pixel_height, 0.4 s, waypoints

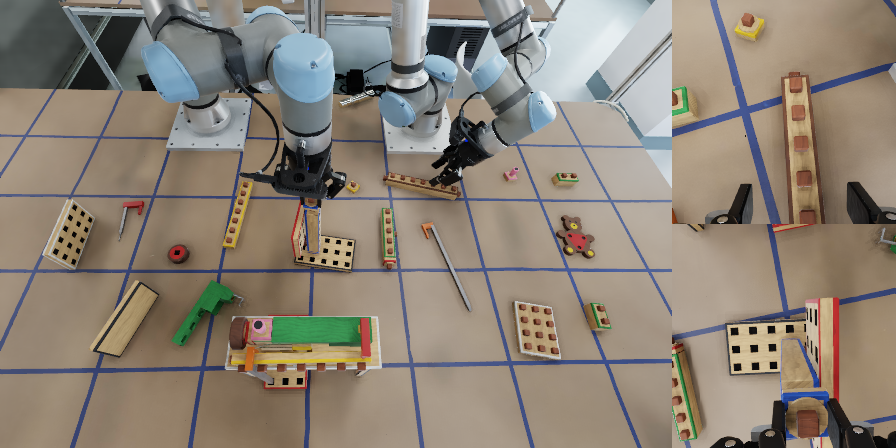R -28 549 373, 0 100 0, -99 0 15, 31. L 321 720 591, -48 87 10, 27 4 96, 66. Camera 809, 4 87 50, 100 -4 0

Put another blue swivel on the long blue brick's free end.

R312200259500500500469 L431176073505496500499
